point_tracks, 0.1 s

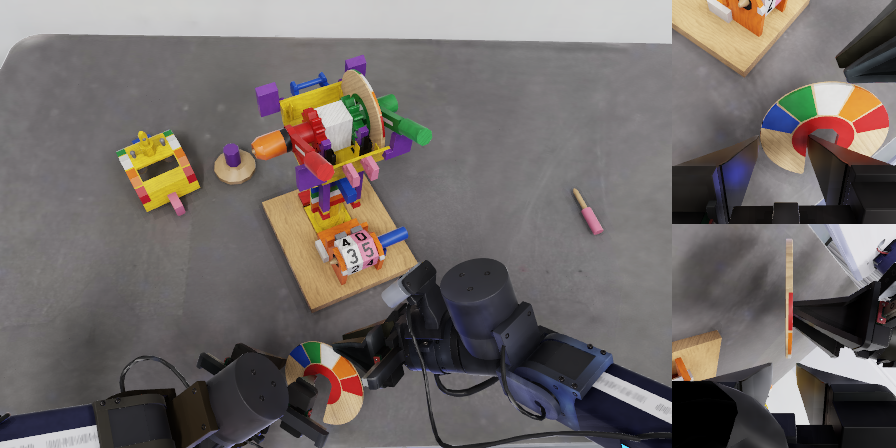R 12 139 586, -83 11 55, -51 26 -82, 21. L -50 182 619, 43 -1 90, 84 37 -40, 40. Camera 700, 2 -51 -86
0: (444.4, 345.5, 0.520)
1: (355.2, 335.5, 0.603)
2: (337.8, 351.3, 0.569)
10: (235.9, 405.7, 0.510)
11: (315.8, 384.9, 0.607)
12: (276.1, 361.0, 0.631)

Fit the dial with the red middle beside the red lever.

0: (436.9, 346.2, 0.523)
1: (349.1, 337.9, 0.605)
2: (331.6, 354.0, 0.572)
10: (236.0, 405.7, 0.510)
11: (302.2, 376.7, 0.615)
12: (289.0, 368.8, 0.623)
